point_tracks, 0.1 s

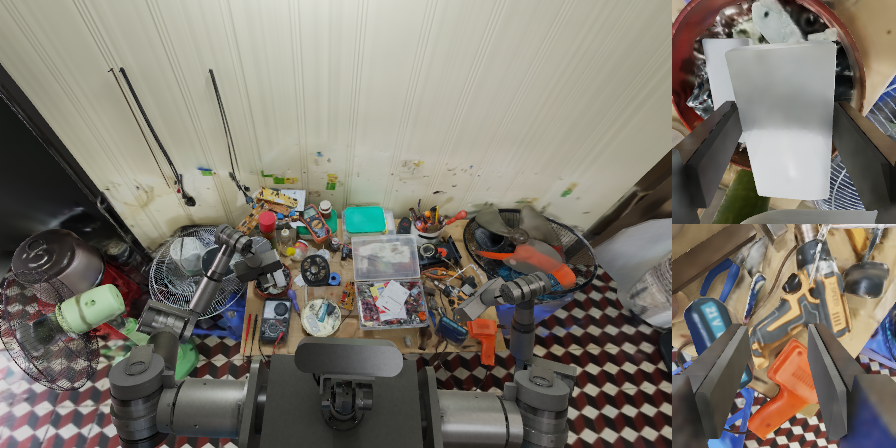R 431 258 1192, -2 28 96, 79 -58 19, 26. L -259 195 1339, 4 44 90, -93 35 -13, 41. Camera 1330, 3 -55 -83
0: (481.9, 299.4, 1.077)
1: (462.0, 306.9, 1.188)
2: (472.2, 298.2, 1.197)
10: (258.4, 266.0, 1.231)
11: (258.0, 280.0, 1.335)
12: (273.8, 273.9, 1.343)

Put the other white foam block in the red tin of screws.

0: (482.0, 299.4, 1.077)
1: (462.1, 306.9, 1.188)
2: (472.2, 298.2, 1.196)
10: (258.2, 266.4, 1.235)
11: (258.5, 280.0, 1.339)
12: (273.1, 274.6, 1.346)
